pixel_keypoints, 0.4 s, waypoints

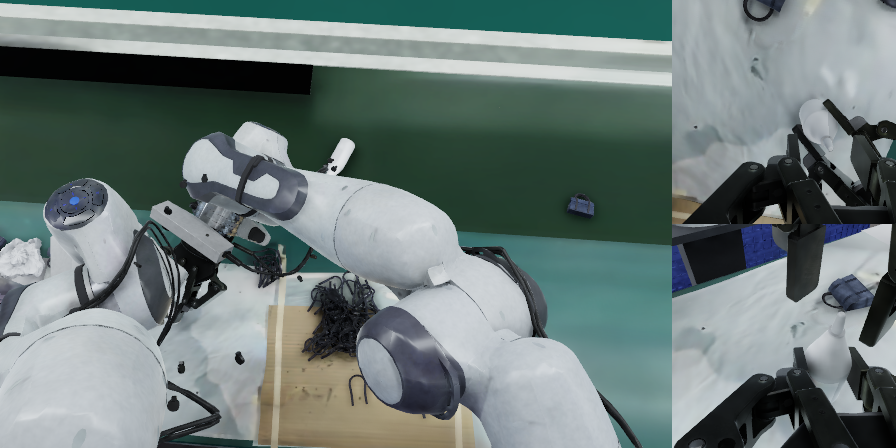R -279 144 1013, -49 86 14, -83 -51 25, 32. L -281 122 958, -1 43 90, -19 -89 42, 42. Camera 1019, 0 -43 -90

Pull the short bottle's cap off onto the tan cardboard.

R367538499340634503331625495 L303572501324586501327641500
